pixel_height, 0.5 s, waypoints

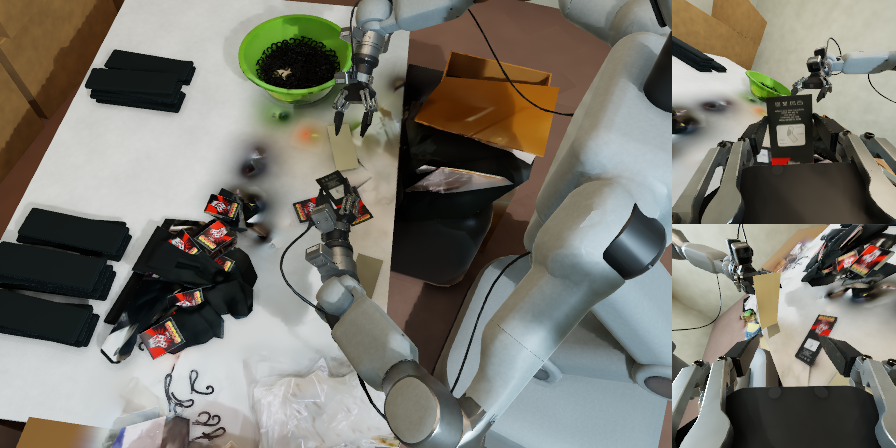R 43 992 843, -20 51 -83, -72 50 48, 82. L 6 992 688, -3 12 99, 84 -53 9, 62. Camera 1192, 1 86 51, 100 -1 0

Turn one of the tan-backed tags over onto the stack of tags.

R347135119554468523501 L336192150459524549495
